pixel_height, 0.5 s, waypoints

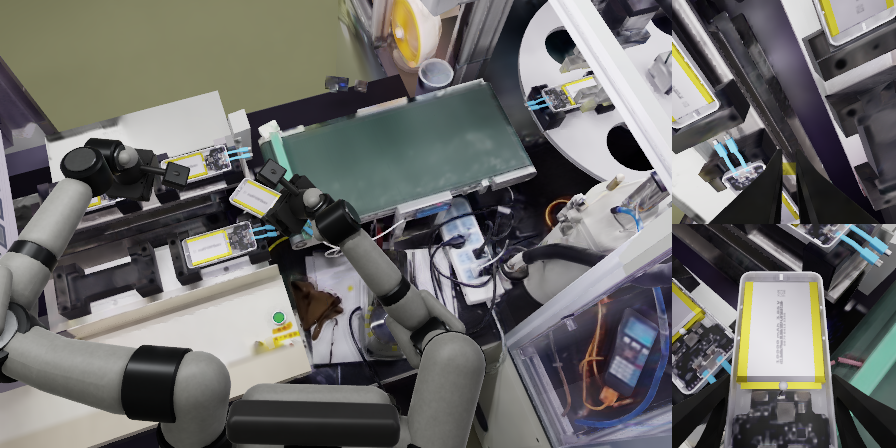R -103 1075 509, -62 73 28, 49 7 87, 67. L -355 1017 503, 4 100 -4, -12 -3 -99, 9. Camera 1336, 2 92 40, 100 -2 0

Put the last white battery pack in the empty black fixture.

R185236276502439502487 L087180293504473503499
